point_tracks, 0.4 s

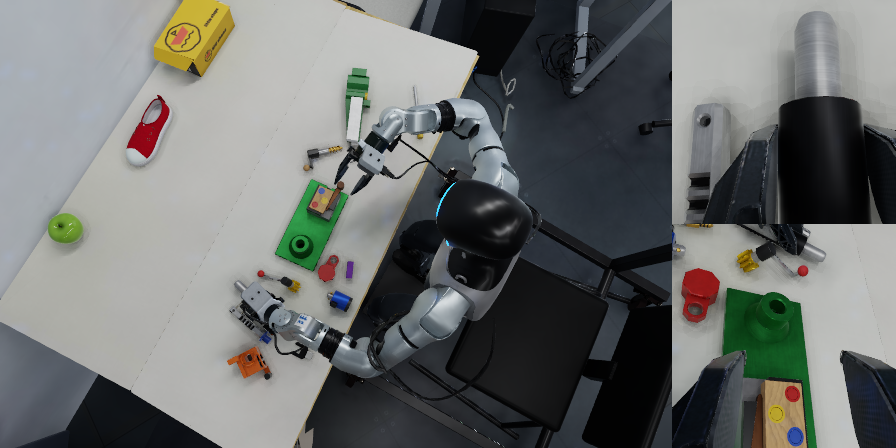R 22 -86 1015, -56 77 29, -82 -51 -25, 41. L -208 184 1127, -60 -23 76, 66 -68 32, 34. Camera 1159, 0 -24 -97
0: (377.4, 141.4, 0.981)
1: (356.8, 192.8, 1.023)
2: (334.6, 178.4, 1.008)
10: (276.9, 316.8, 1.035)
11: (260.4, 290.0, 1.135)
12: (244.6, 306.0, 1.118)

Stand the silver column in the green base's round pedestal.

0: (366.5, 141.8, 0.993)
1: (349.5, 194.3, 1.029)
2: (326.5, 179.7, 1.027)
10: (282.1, 315.3, 0.975)
11: (259.2, 293.2, 1.071)
12: (252.4, 298.5, 1.063)
